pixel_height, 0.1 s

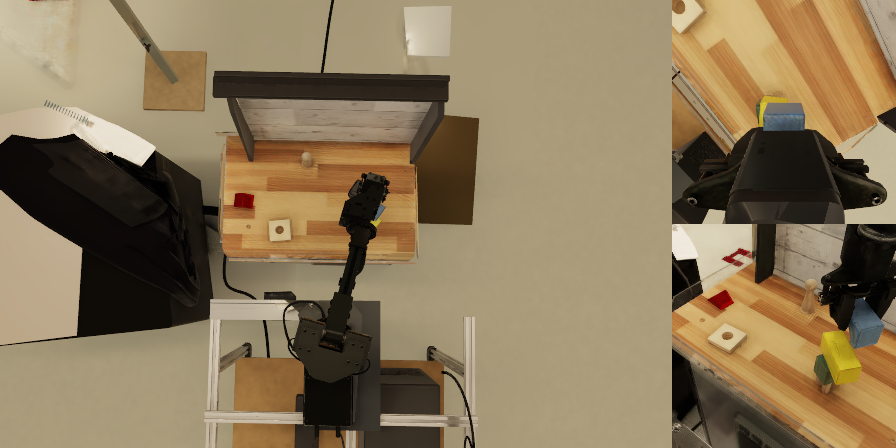R 64 1157 163, 0 100 0, 56 0 83, 30. Camera 1287, 0 99 11, 100 0 0

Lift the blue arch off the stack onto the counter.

R356187146500498499490
